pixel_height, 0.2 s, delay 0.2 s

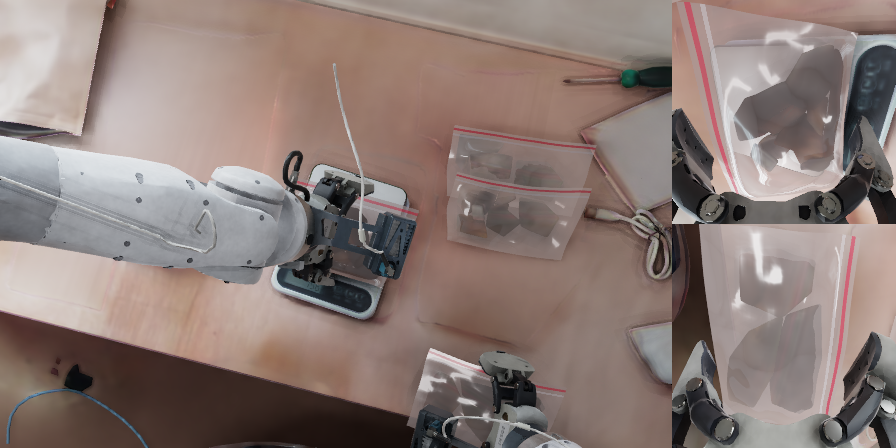R 174 1028 110, -24 82 51, 21 -47 86, 121. L 13 997 312, 46 86 24, -28 39 -88, 124. Camera 1043, 0 95 31, 100 0 0

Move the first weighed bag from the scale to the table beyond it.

R483403014500500500499 L346232044500500500503
